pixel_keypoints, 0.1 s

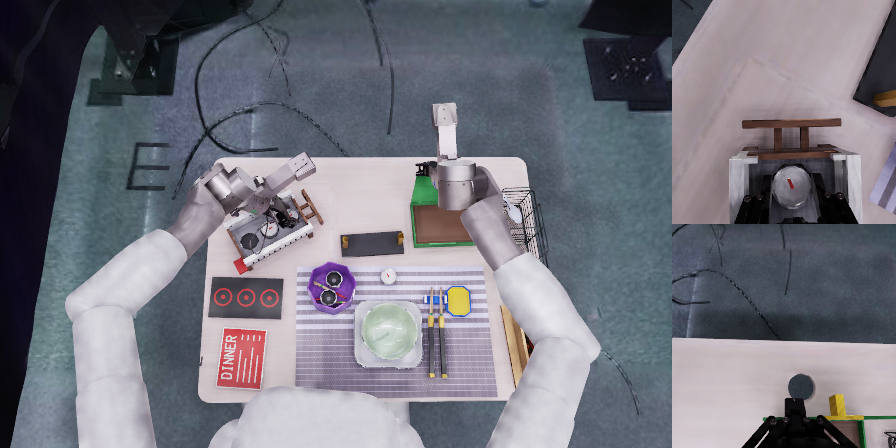R 214 -133 1249, -3 -24 97, 100 -4 2, 0. L -109 -22 1306, 38 18 91, 51 77 -37, 37. Camera 1281, 1 -35 -94

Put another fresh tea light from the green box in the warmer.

R606424500590412500599412500 L427480500456493506451483495
